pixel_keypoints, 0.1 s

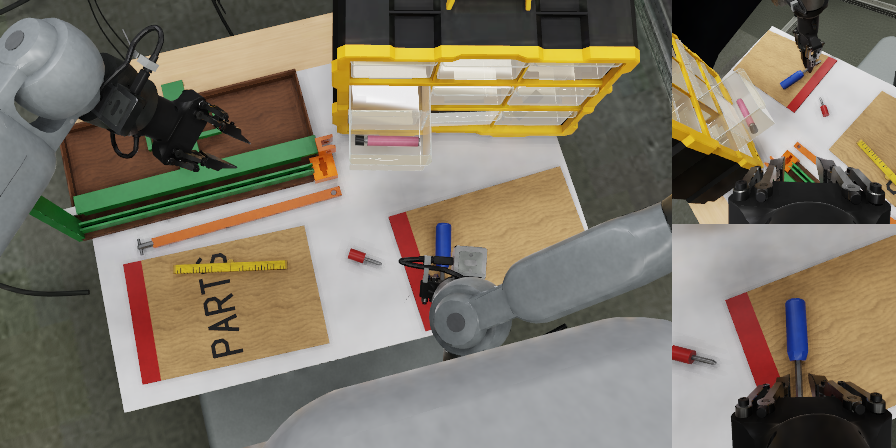R 170 90 1184, 2 -7 100, 100 5 -1, 23. L -129 -93 966, 57 21 80, -51 85 13, 37. Camera 1197, 0 -21 -98

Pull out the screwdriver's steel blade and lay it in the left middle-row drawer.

R615602501600584501612585501 L326343502382419502405359502
